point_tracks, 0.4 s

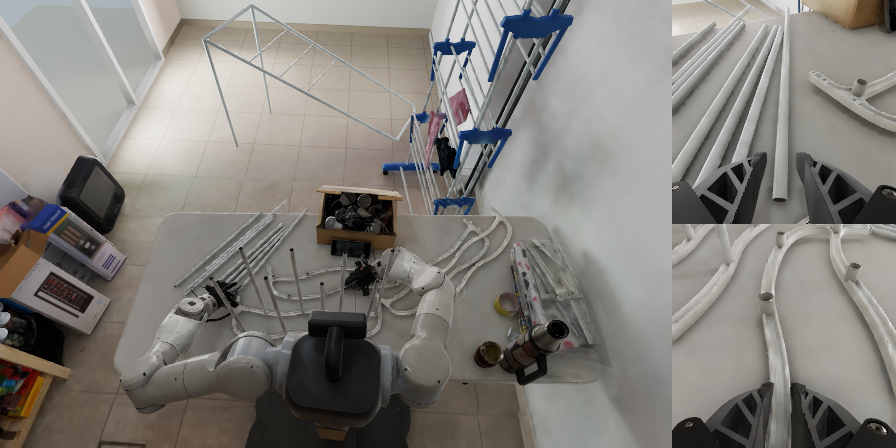R 40 259 1476, -77 47 43, -20 -82 54, 15. L -392 247 1432, 41 -24 88, 86 43 -28, 22. Camera 1379, 1 -56 -83
0: (369.5, 275.4, 1.424)
1: (346.7, 291.4, 1.467)
2: (344.9, 283.7, 1.486)
10: (215.5, 299.3, 1.326)
11: (241.0, 289.1, 1.426)
12: (232.7, 283.9, 1.438)

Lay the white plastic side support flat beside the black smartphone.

0: (369.3, 275.5, 1.427)
1: (346.1, 289.8, 1.474)
2: (345.1, 285.4, 1.485)
10: (215.5, 299.2, 1.326)
11: (241.0, 289.0, 1.426)
12: (232.8, 283.9, 1.438)
